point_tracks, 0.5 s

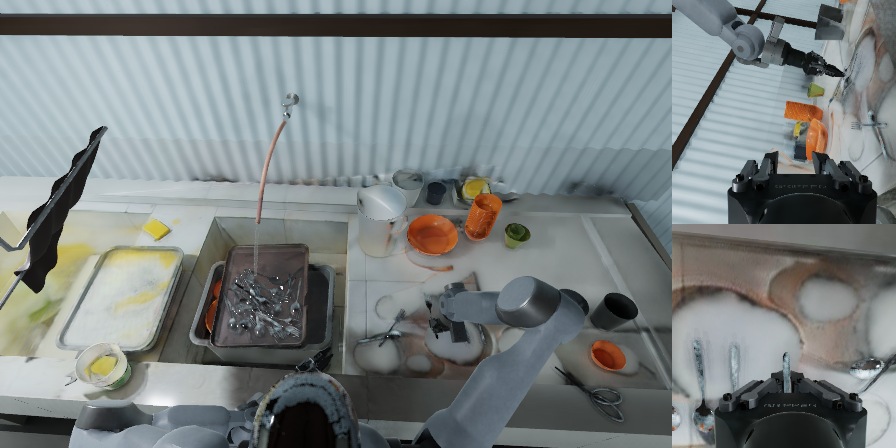R 356 384 1257, 0 53 85, -100 4 -2, 8. L -20 401 1091, 74 -52 42, 15 74 66, 41. Camera 1296, -2 -65 -76
0: (444.6, 322.0, 1.156)
1: (439.9, 331.7, 1.258)
2: (432.1, 332.0, 1.257)
10: (298.9, 381.2, 1.040)
11: (331.0, 358.6, 1.111)
12: (327.8, 348.7, 1.071)

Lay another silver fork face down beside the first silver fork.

0: (447.6, 326.9, 1.208)
1: (442.3, 336.7, 1.308)
2: (436.8, 336.4, 1.309)
10: (280.9, 393.5, 1.019)
11: (313.8, 368.5, 1.093)
12: (308.8, 357.7, 1.055)
